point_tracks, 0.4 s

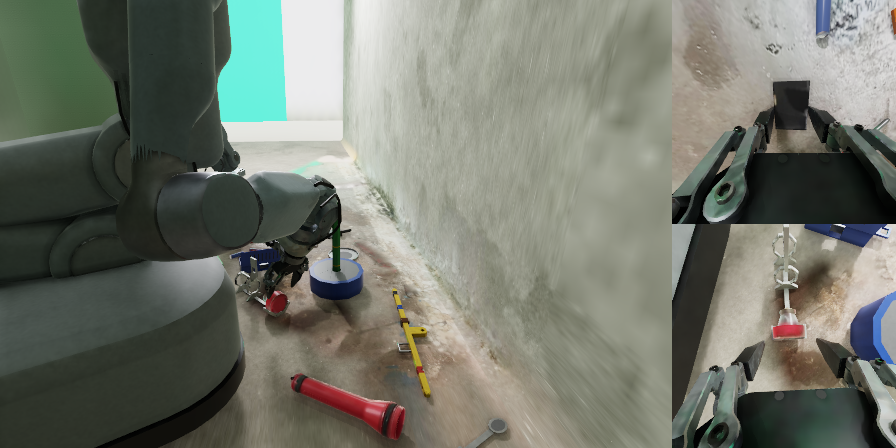R -139 168 897, -31 73 61, 69 -26 67, 73. L -398 29 1438, 3 90 43, 95 10 -28, 47. Camera 558, 0 -93 -36
0: (291.8, 258.4, 0.824)
1: (265.5, 298.1, 0.866)
2: (295.0, 283.6, 0.928)
10: (233.0, 203.6, 1.386)
11: (244.9, 232.0, 1.429)
12: (230.4, 230.2, 1.447)

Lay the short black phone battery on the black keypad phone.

0: (291.8, 258.4, 0.824)
1: (265.3, 298.2, 0.865)
2: (295.2, 283.5, 0.929)
10: (232.8, 202.9, 1.387)
11: (239.6, 230.7, 1.436)
12: (235.2, 230.2, 1.442)
